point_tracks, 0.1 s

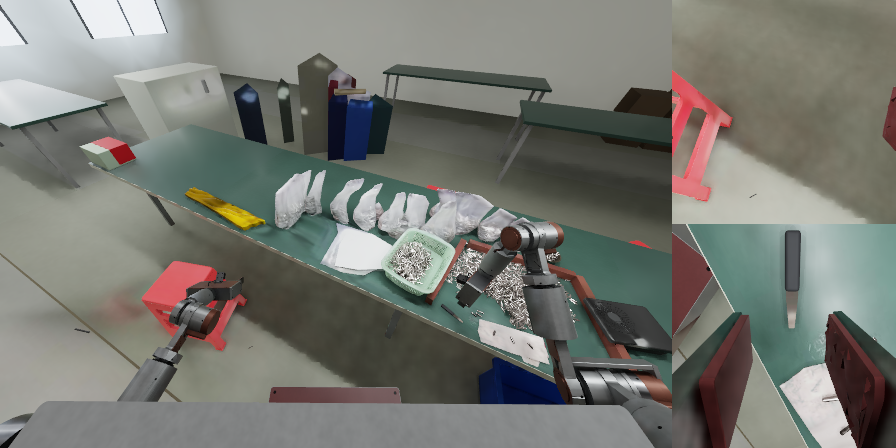R 423 248 744, 0 72 69, 77 -44 46, 30. L -427 230 916, -1 -4 100, 100 -2 1, 84. Base. Camera 816, 0 -72 -69
0: (481.2, 279.4, 0.661)
1: (461.2, 304.3, 0.733)
2: (468.8, 295.2, 0.756)
10: (214.7, 290.8, 0.796)
11: (243.3, 280.7, 0.916)
12: (217.4, 281.2, 0.915)
base: (0.000, 0.000, 0.000)

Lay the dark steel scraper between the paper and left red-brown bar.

0: (481.8, 279.2, 0.659)
1: (461.6, 304.1, 0.730)
2: (469.3, 294.9, 0.754)
10: (214.8, 290.7, 0.796)
11: (243.3, 280.7, 0.916)
12: (217.5, 281.2, 0.915)
base: (0.000, 0.000, -0.001)
